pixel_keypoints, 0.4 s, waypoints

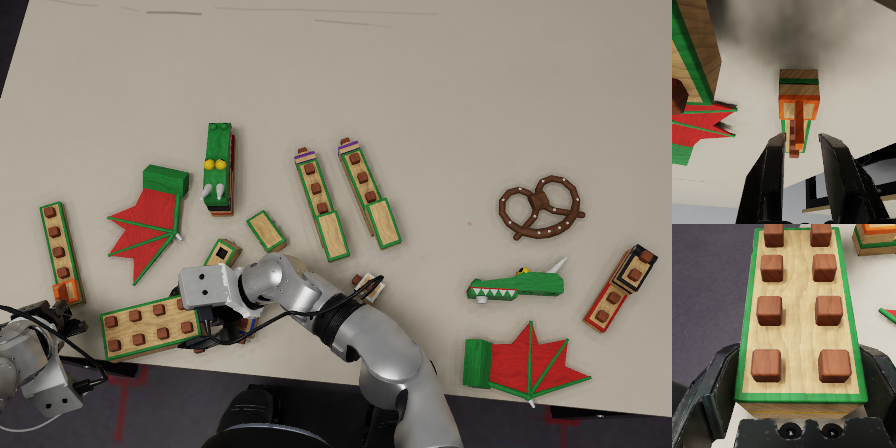R -209 128 867, -84 36 42, -24 -92 31, 63. L -367 113 848, -15 -19 97, -95 31 -9, 20. Camera 919, 0 -30 -95

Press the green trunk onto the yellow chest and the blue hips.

R415596475348663486342617472 L193674499207632500237618499
